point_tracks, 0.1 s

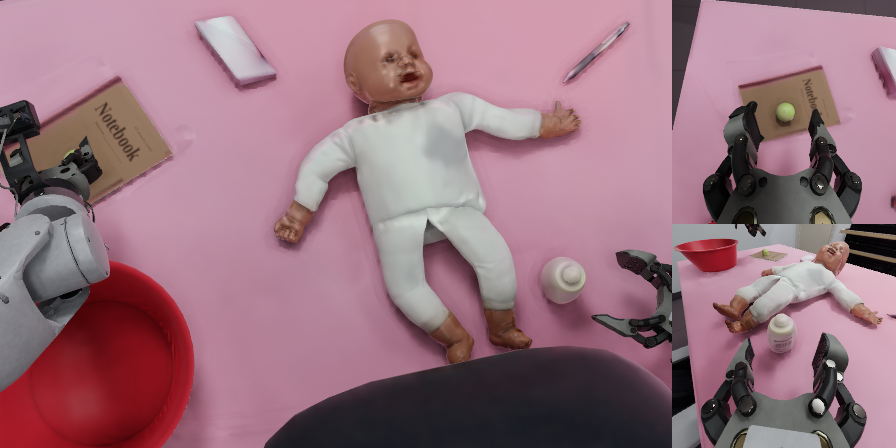R 358 81 966, -89 -36 27, 42 -88 21, 86. L -368 -92 975, -28 -53 80, 93 -35 10, 65. Camera 1038, 0 -24 -97
0: (701.8, 321.4, 0.933)
1: (594.2, 322.3, 0.954)
2: (621.4, 249.9, 0.977)
10: (57.1, 200.6, 0.879)
11: (90.2, 144.0, 0.979)
12: (28.0, 165.9, 0.971)

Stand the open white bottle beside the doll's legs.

0: (737.0, 324.6, 0.882)
1: (622.4, 326.4, 0.904)
2: (650.2, 249.2, 0.927)
10: (43.3, 197.8, 0.825)
11: (80.6, 137.4, 0.924)
12: (13.6, 160.6, 0.917)
